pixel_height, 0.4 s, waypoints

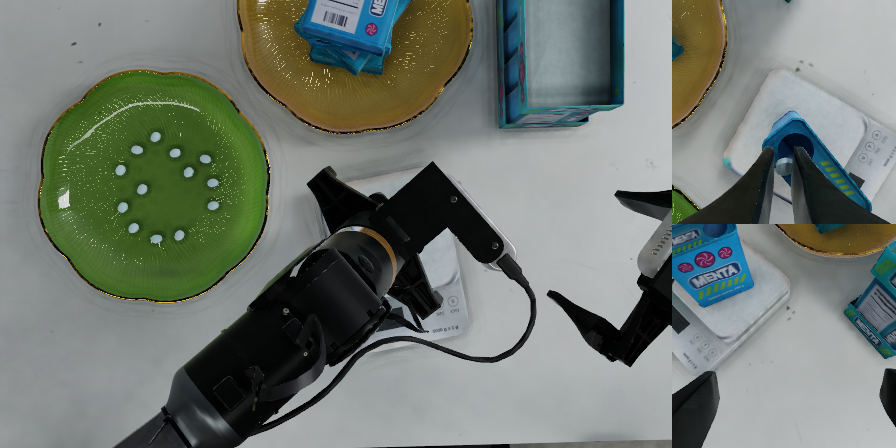R 214 647 -21, -53 77 35, 56 1 83, 99. L 37 660 3, 24 95 22, 65 1 -76, 10. Camera 805, -2 100 0, 100 2 0

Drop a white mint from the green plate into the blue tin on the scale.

R596250158500500500501 L399223152501500498494
